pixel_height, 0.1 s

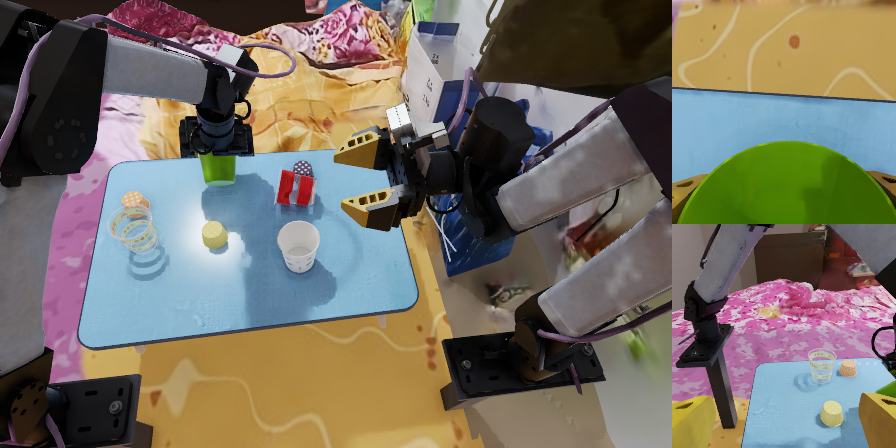R 36 400 320, -99 1 -12, -12 2 99, 73. L -197 596 536, -21 92 34, 97 14 22, 74. Camera 662, 5 84 53, 100 -6 0

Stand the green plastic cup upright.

R346180262500500500499 L219141082508498499498
